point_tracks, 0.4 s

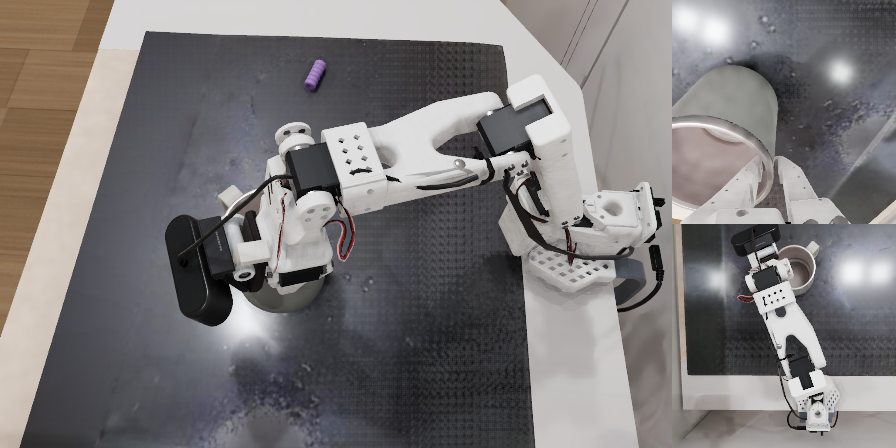R -45 53 500, -18 50 85, 27 85 -45, 6. Camera 558, -3 -45 -89
0: (301.6, 213.4, 0.399)
1: (279.7, 272.7, 0.506)
2: (286.8, 300.5, 0.495)

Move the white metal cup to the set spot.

0: (329.4, 227.9, 0.369)
1: (307.5, 290.7, 0.476)
2: (314.9, 313.2, 0.468)
